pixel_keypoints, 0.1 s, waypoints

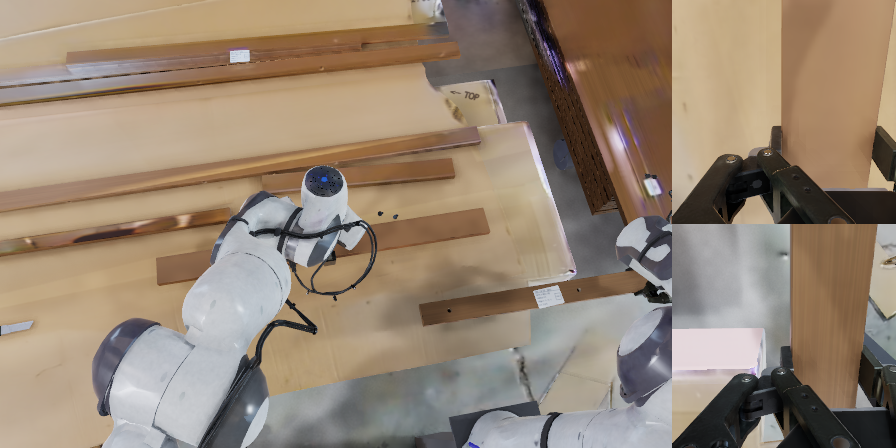R 662 126 1179, 0 36 93, 16 92 -35, 49. L -26 50 1260, -2 38 93, -17 -91 37, 65. Camera 1260, 0 -36 -93

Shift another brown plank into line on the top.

R829562500796576494801595506 L503476510500492504504518517
